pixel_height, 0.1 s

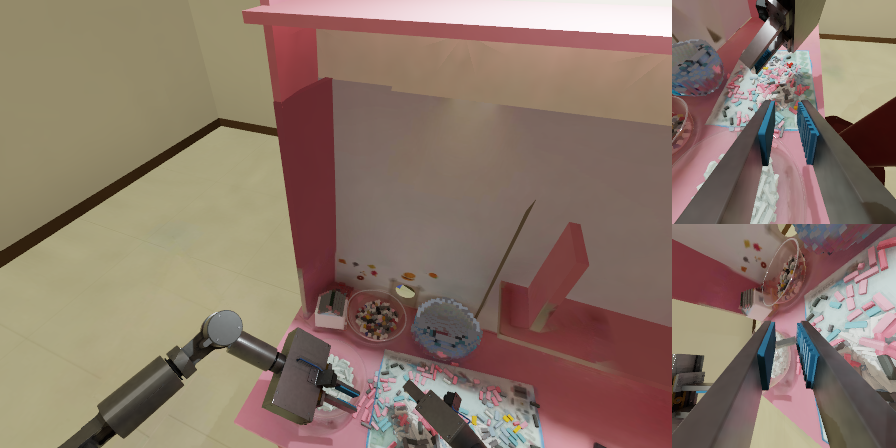R 156 715 272, -40 48 78, 56 80 -20, 18. L 22 686 245, 80 57 -18, -22 1 -98, 20. Base. Camera 840, -1 66 75, 100 1 0

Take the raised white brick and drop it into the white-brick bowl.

R410394132505498515487 L356401157500500499500 B500500499
